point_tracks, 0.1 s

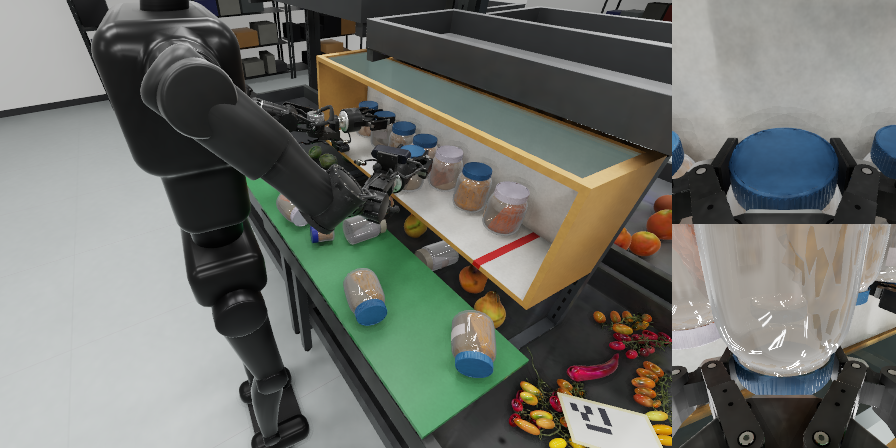R 215 -204 952, 50 -60 63, -87 -31 39, 71. L 174 -365 1159, 90 -22 37, 42 56 -71, 72. Camera 769, -1 -78 -63
0: (397.0, 172.2, 0.876)
1: (429.6, 154.3, 0.934)
2: (398.2, 146.9, 0.969)
10: (356.0, 119.8, 1.115)
11: (394.7, 120.9, 1.126)
12: (380.3, 111.6, 1.192)

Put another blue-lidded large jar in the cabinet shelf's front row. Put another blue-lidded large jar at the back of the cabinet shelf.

0: (396.6, 173.0, 0.876)
1: (422.1, 153.7, 0.943)
2: (404.5, 149.6, 0.963)
10: (356.0, 119.8, 1.115)
11: (391.4, 118.8, 1.141)
12: (383.4, 113.6, 1.177)
